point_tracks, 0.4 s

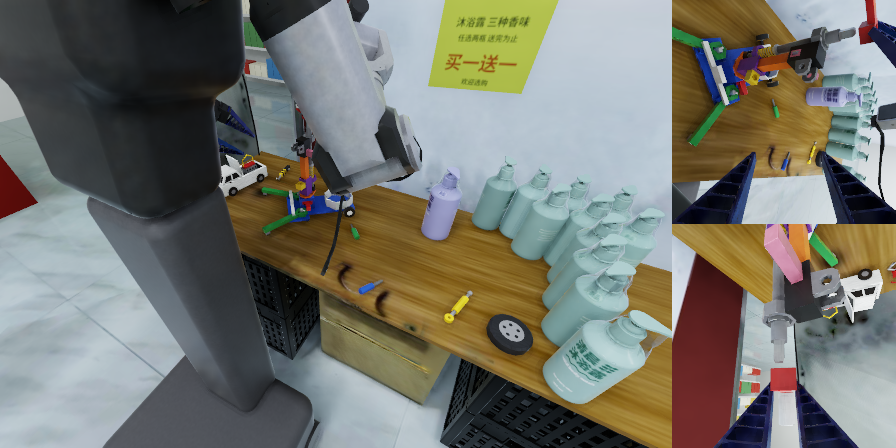R -78 -302 785, -35 14 92, -87 31 -38, 21. L -225 -201 723, 79 32 53, 61 -56 -56, 59. Camera 585, 1 -77 -64
0: (320.6, 86.3, 0.674)
1: (313.9, 111.0, 0.793)
2: (300.2, 113.5, 0.778)
10: (195.2, 118.5, 0.659)
11: (252.5, 131.3, 0.701)
12: (238.8, 154.2, 0.745)

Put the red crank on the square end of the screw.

0: (319.2, 86.7, 0.674)
1: (311.4, 110.8, 0.791)
2: (304.4, 111.9, 0.784)
10: (195.2, 118.4, 0.659)
11: (252.7, 131.1, 0.701)
12: (238.8, 154.3, 0.745)
